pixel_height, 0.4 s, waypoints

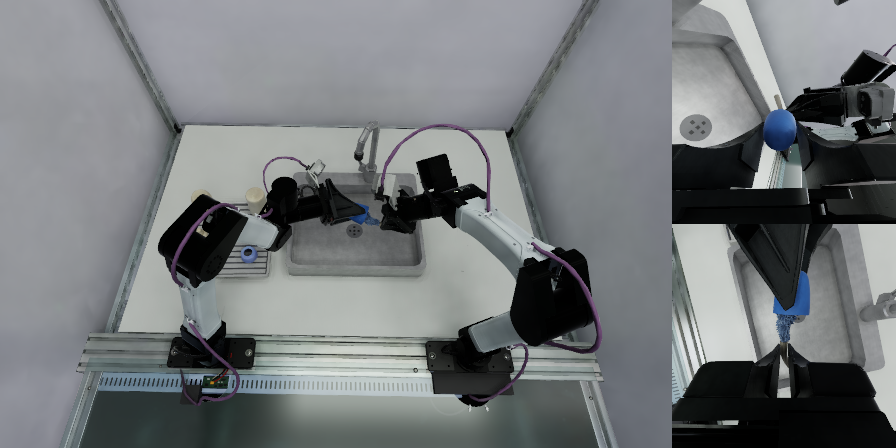R 124 784 457, -74 65 19, 23 -2 97, 11. L 58 774 487, 95 7 30, 17 -93 -32, 48. Camera 931, 1 86 50, 100 -1 0

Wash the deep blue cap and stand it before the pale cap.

R380225143497497501489 L357211158500499500455
